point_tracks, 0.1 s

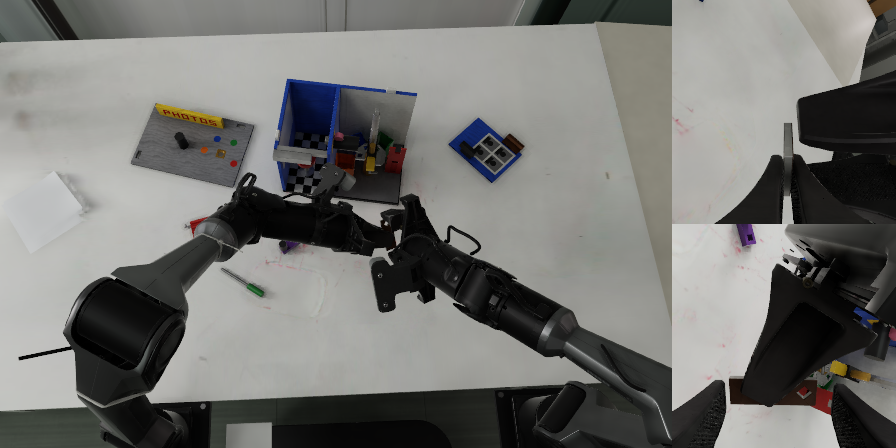R 88 17 830, -40 -29 87, -20 -90 -39, 62. L 74 21 845, 88 16 44, 38 29 -88, 3. Camera 957, 1 -35 -94
0: (437.3, 262.9, 0.725)
1: (397.8, 258.7, 0.846)
2: (389.0, 210.9, 0.814)
10: (314.0, 225.2, 0.792)
11: (387.1, 239.8, 0.835)
12: (380.1, 235.1, 0.856)

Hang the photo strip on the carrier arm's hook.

0: (442.9, 267.1, 0.717)
1: (404.1, 263.8, 0.839)
2: (394.8, 215.1, 0.809)
10: (314.0, 225.2, 0.792)
11: (386.6, 239.4, 0.837)
12: (380.6, 235.4, 0.854)
